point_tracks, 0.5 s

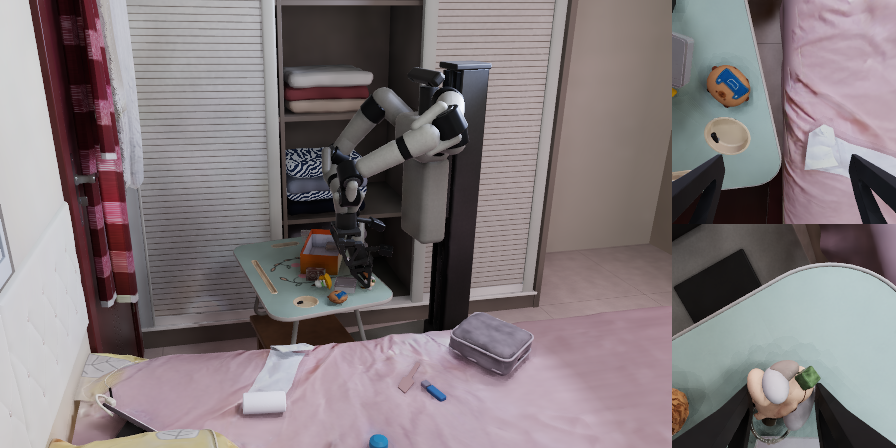R 100 184 1910, 30 91 30, -13 35 -93, 38. L 27 91 1699, -1 94 34, 21 33 -92, 79. Camera 851, 0 -94 -34
0: (356.3, 248.2, 1.874)
1: (368.0, 278.0, 1.937)
2: (366.6, 285.9, 1.883)
10: (346.1, 216.2, 1.658)
11: (349.6, 263.1, 1.653)
12: (341.8, 249.7, 1.744)

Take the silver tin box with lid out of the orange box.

0: (356.8, 231.5, 1.859)
1: (369.0, 261.1, 1.929)
2: (367.2, 270.8, 1.857)
10: (346.1, 216.1, 1.658)
11: (349.6, 263.1, 1.653)
12: (341.7, 249.6, 1.745)
